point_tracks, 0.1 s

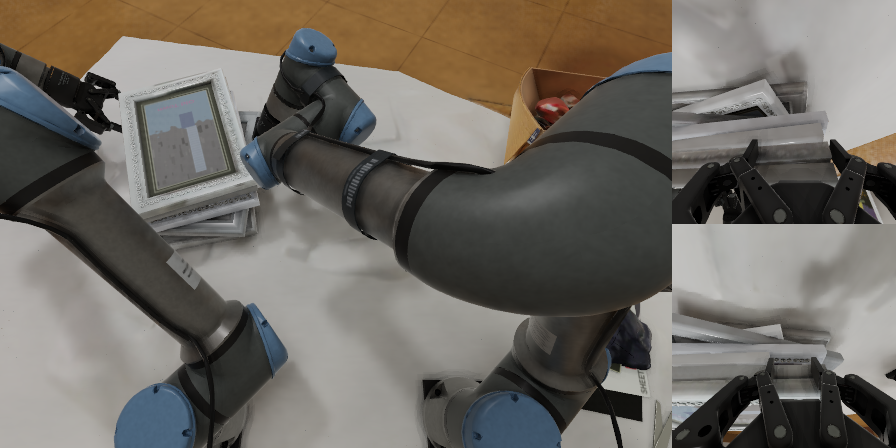R -179 -127 746, -46 51 73, 32 86 -39, 50. L -522 -271 826, 67 24 70, -11 -90 41, 88. Camera 754, 0 -42 -91
0: (275.3, 131.2, 0.659)
1: (254.8, 156.6, 0.760)
2: (261.8, 180.8, 0.732)
10: (72.0, 92.6, 0.742)
11: (133.8, 101.4, 0.848)
12: (127.3, 134.0, 0.804)

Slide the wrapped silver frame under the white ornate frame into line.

0: (274.6, 132.2, 0.656)
1: (253.7, 157.3, 0.757)
2: (260.5, 181.7, 0.729)
10: (72.3, 91.9, 0.742)
11: (134.2, 101.1, 0.847)
12: (127.3, 133.5, 0.803)
